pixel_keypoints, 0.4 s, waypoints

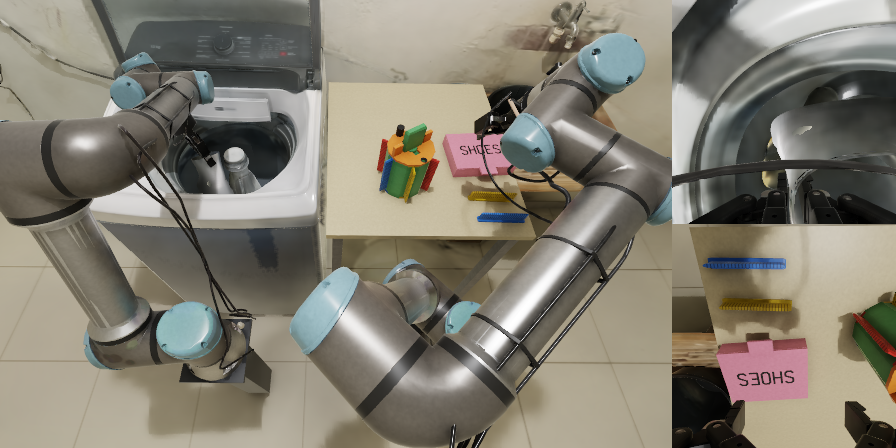R 361 -195 752, -1 5 100, -100 -3 -1, 88. L -390 -193 1051, 39 70 60, -55 -34 76, 14. Camera 1611, 2 -52 -85

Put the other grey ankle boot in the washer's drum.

L353365515375410528381418500
